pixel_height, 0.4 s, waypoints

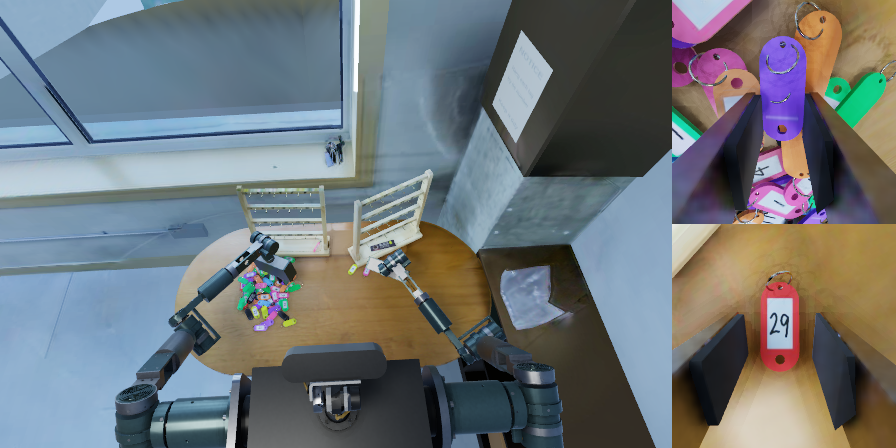R 178 1396 664, 19 88 43, 92 0 -40, 34. L -236 1393 621, 19 98 -10, 86 -21 -46, 20. Camera 1415, -2 85 53, 100 2 0

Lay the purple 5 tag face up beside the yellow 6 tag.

R380266074486492549500 L294277076485467464497
